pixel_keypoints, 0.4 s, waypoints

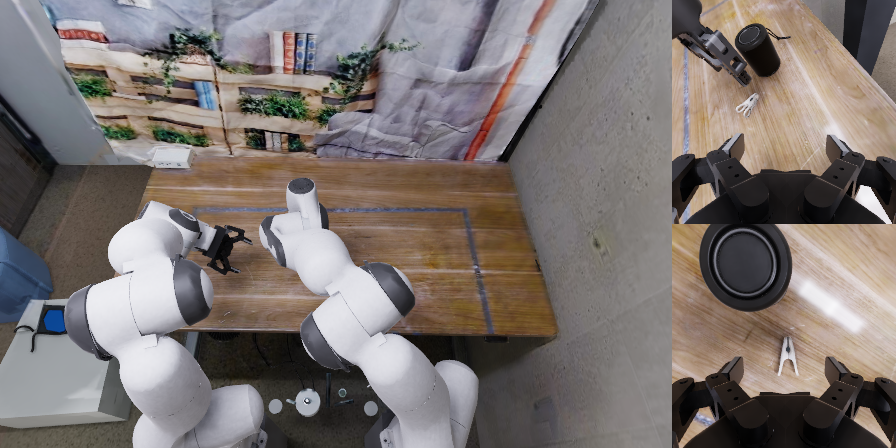R -97 77 1310, -2 54 84, -84 45 -31, 85. L -289 103 1237, 66 41 64, -35 91 -23, 85. Camera 1239, 1 -55 -84

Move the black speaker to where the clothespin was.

R482510458498527463468551460 L376527500401574499416524501
